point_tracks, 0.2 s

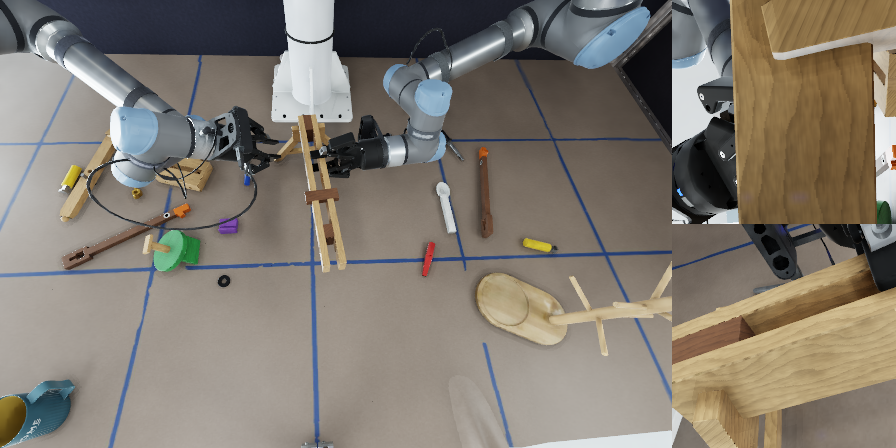R -155 -187 707, 61 -11 79, 15 99 2, 34. L -51 -151 677, -98 16 -15, -6 47 88, 45. Camera 703, 5 -41 -91
0: (231.3, 143.9, 0.613)
1: (272.7, 138.8, 0.707)
2: (275.9, 160.1, 0.708)
10: (362.6, 155.2, 0.695)
11: (314.7, 169.9, 0.705)
12: (314.6, 151.8, 0.648)

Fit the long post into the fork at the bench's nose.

0: (231.3, 143.9, 0.613)
1: (272.7, 138.8, 0.707)
2: (275.9, 160.2, 0.708)
10: (362.6, 151.9, 0.695)
11: (314.8, 161.7, 0.688)
12: (314.6, 154.4, 0.667)
